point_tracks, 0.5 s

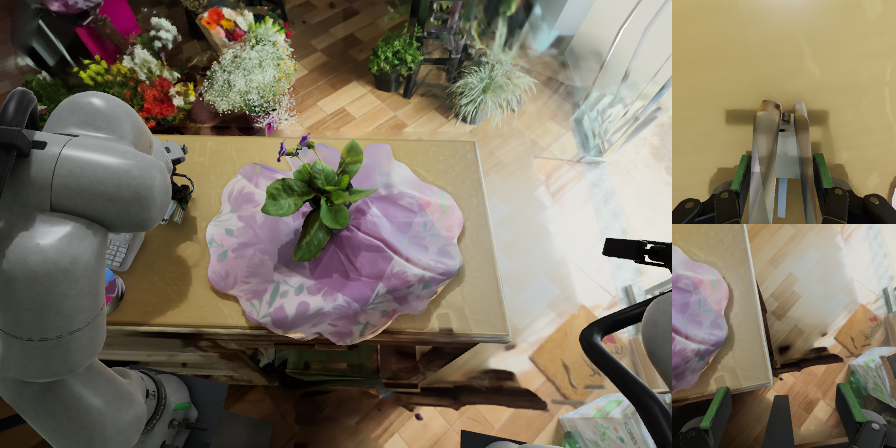R 478 46 620, 10 0 100, 98 16 -10, 85. L -462 -57 1117, 0 49 87, 98 16 -9, 51. Camera 976, 0 -48 -88
0: (699.5, 259.3, 0.501)
1: (602.1, 247.3, 0.625)
2: (672.1, 258.1, 0.615)
10: (158.0, 179.4, 1.013)
11: (186.4, 206.2, 1.114)
12: (162.7, 202.3, 1.120)

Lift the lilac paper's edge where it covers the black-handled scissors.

10: (156.8, 178.7, 1.009)
11: (189.6, 206.0, 1.110)
12: (158.1, 200.9, 1.118)
